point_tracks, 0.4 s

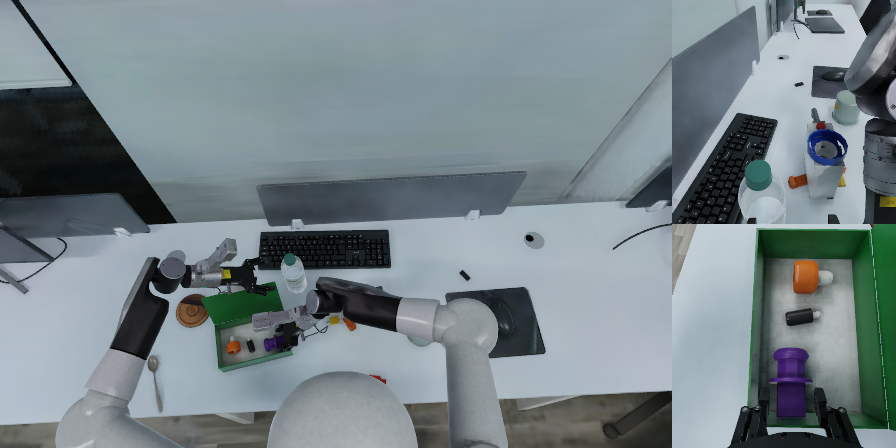R -158 330 1186, -53 53 66, -24 -84 49, 43. L -186 141 1113, 83 6 55, 26 83 -49, 68. Camera 1252, -2 -50 -87
0: (301.1, 322.2, 1.107)
1: (283.6, 348.3, 1.171)
2: (279.8, 327.2, 1.202)
10: (224.5, 276.0, 1.047)
11: (270.7, 290.5, 1.091)
12: (265.0, 261.6, 1.134)

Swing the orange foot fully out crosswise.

0: (300.8, 319.8, 1.081)
1: (282.9, 346.8, 1.145)
2: (279.2, 324.8, 1.177)
10: (224.4, 276.0, 1.047)
11: (270.6, 290.7, 1.091)
12: (264.9, 261.4, 1.135)
